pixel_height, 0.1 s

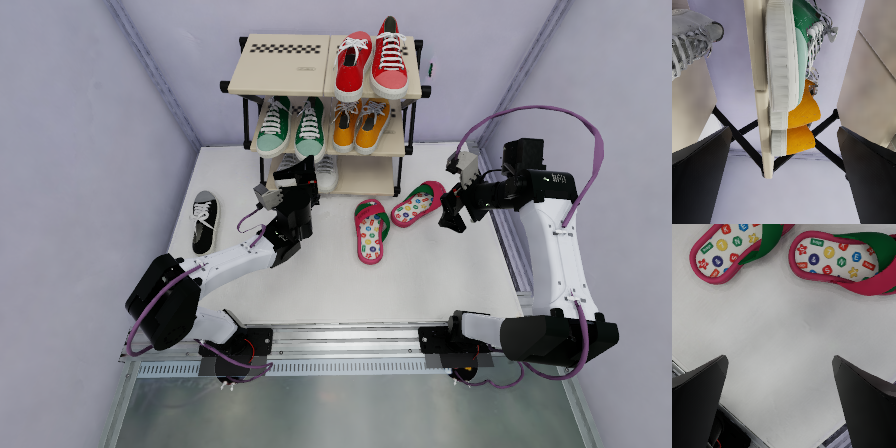R 284 602 385, -48 75 46, 70 1 72, 87. L -77 583 504, -11 5 99, -1 -100 5, 87. Camera 849, -1 86 50, 100 1 0

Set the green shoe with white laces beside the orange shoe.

R452211247500500500501 L307180262499497502501
